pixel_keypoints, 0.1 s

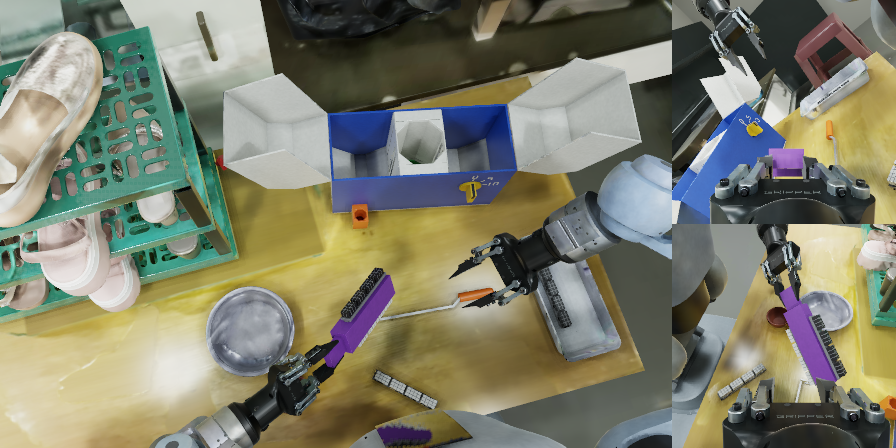R 192 102 902, -60 45 66, -42 -88 22, 46. L 0 208 957, 76 -50 42, 28 83 48, 30. Camera 1178, 0 -27 -96

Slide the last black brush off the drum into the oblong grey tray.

R671550487623632488598573487 L436762504496699494494687507
